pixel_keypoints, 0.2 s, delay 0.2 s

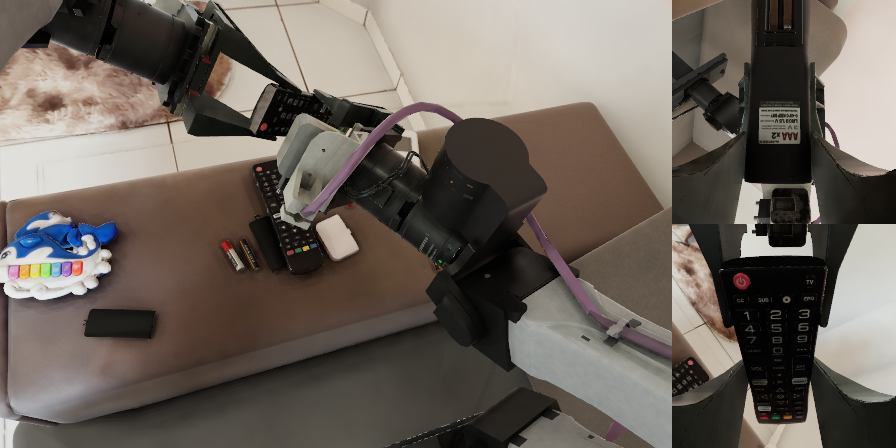R -26 -105 469, -76 -59 26, 49 -79 -37, 45. L -58 -107 434, 79 22 58, 49 -79 -36, 46. Camera 578, 15 -45 -88

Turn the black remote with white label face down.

R570446500461377496487307505 L304242500450289507426361493
